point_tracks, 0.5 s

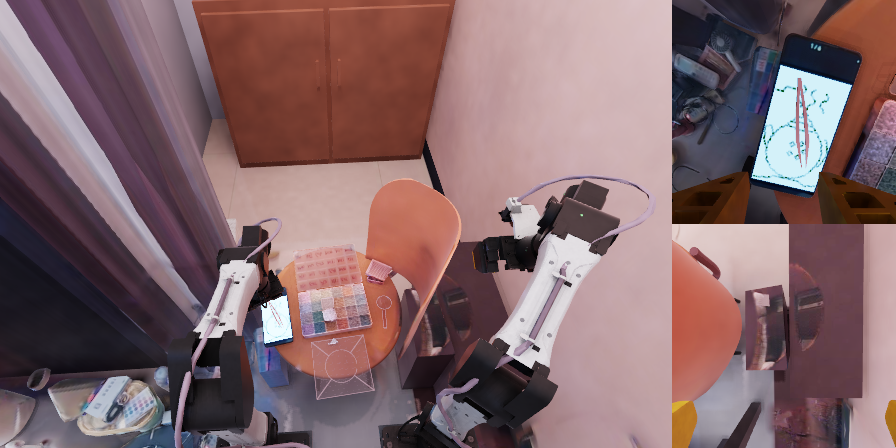R 348 72 704, -4 24 97, 100 -4 5, 94. L -185 186 860, -7 48 88, 88 -38 28, 34. Camera 894, -2 -65 -76
0: (542.8, 249.2, 0.588)
1: (478.9, 260.3, 0.701)
2: (533.1, 257.9, 0.707)
10: (255.8, 282.9, 0.755)
11: (272.2, 293.9, 0.868)
12: (251.6, 303.5, 0.852)

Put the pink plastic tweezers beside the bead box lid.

10: (263.1, 287.7, 0.785)
11: (276.7, 299.3, 0.896)
12: (257.3, 309.4, 0.878)
